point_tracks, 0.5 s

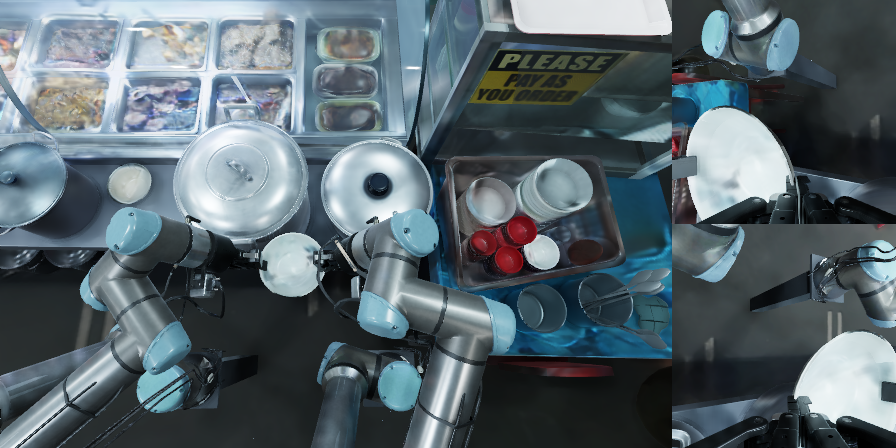R -26 95 823, -49 27 83, -87 -14 -47, 3. L -169 93 830, 52 27 81, -86 14 50, 4. Camera 1242, 0 -30 -95
0: (352.9, 256.0, 0.724)
1: (328.8, 267.0, 0.828)
2: (319.6, 266.1, 0.817)
10: (220.0, 254.4, 0.733)
11: (257.2, 265.8, 0.836)
12: (265.2, 264.9, 0.825)

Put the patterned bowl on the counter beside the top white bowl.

0: (352.7, 256.0, 0.723)
1: (333.4, 267.4, 0.834)
2: (314.9, 265.7, 0.812)
10: (220.3, 254.6, 0.734)
11: (257.9, 265.8, 0.836)
12: (264.7, 265.0, 0.826)
